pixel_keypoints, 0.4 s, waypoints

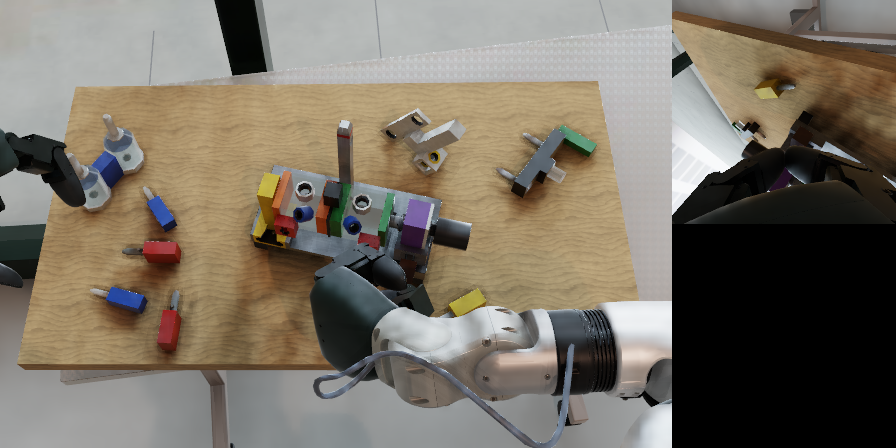R 59 64 680, 52 -20 83, -82 15 55, 0, tips -23 77 119, -20 82 117, -53 37 50. L -240 9 629, 60 64 49, 38 -76 53, 75, tips 26 36 121, 26 121 118, 49 35 46. Camera 803, -3 -46 -89

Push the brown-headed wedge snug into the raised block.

R506749557570619533556631536t500500500m500500500 L116369500249450502180588498t500500500i500500500
